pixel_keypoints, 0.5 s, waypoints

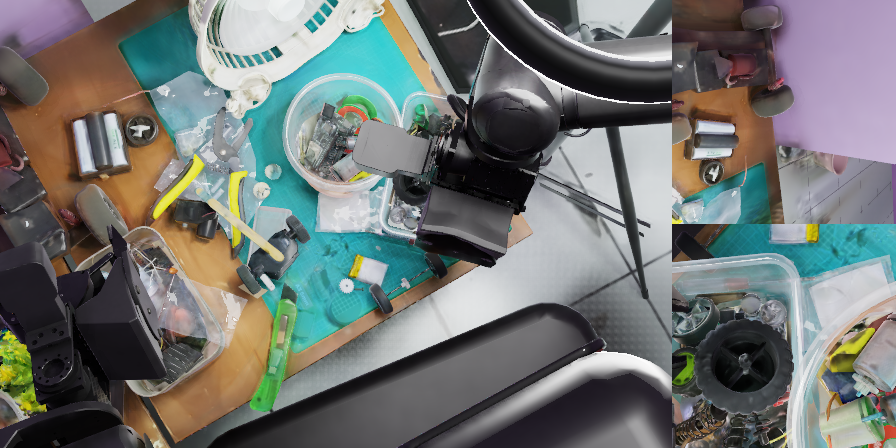R 142 -18 1212, -1 19 98, 28 -94 18, 27. L -284 20 1080, -27 -65 72, 94 -33 6, 105. Camera 1246, 0 -18 -98

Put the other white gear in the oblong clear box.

R627436452616506456617438457
